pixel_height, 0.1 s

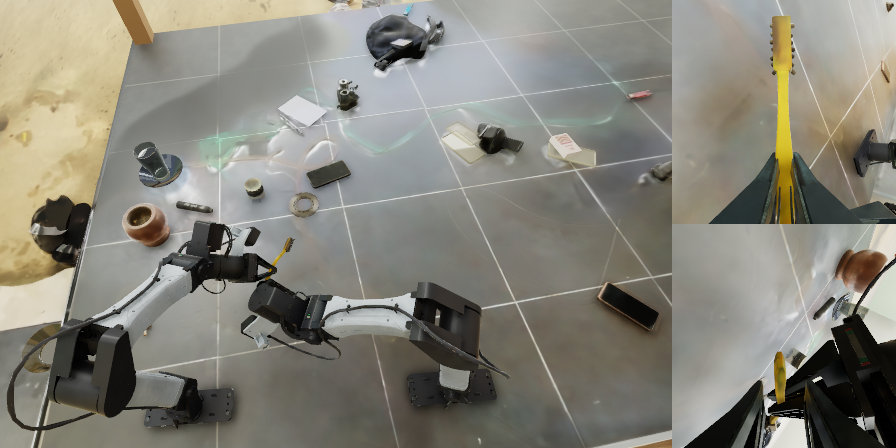R -190 811 340, -53 58 62, -64 -75 16, 30. L -187 819 395, 73 64 24, 68 -67 -29, 10. Camera 1047, -2 84 54, 100 2 0

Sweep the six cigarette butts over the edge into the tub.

R273294261500500501501 L270269233501500499490
